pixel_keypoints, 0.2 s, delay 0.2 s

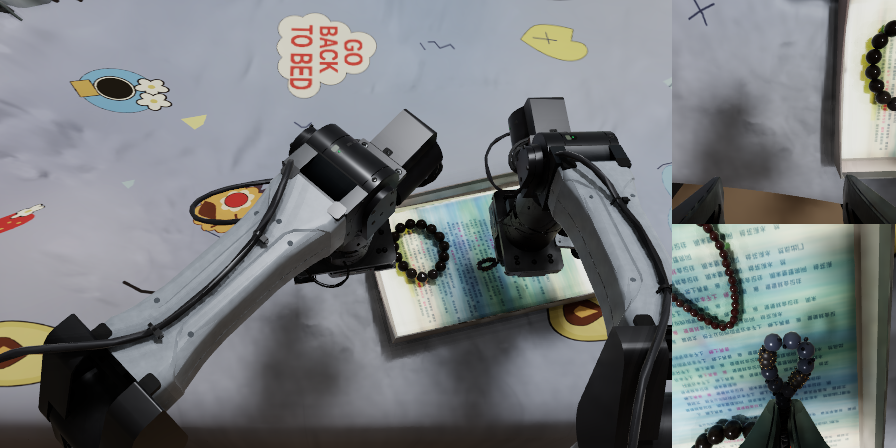R 219 41 833, -1 41 91, 6 91 -41, 7. L 1 40 747, -5 29 96, 98 -15 10, 60. Camera 873, 0 -43 -91

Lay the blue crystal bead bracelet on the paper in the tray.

R683523555659569544660591547 L508508500537543500465560500
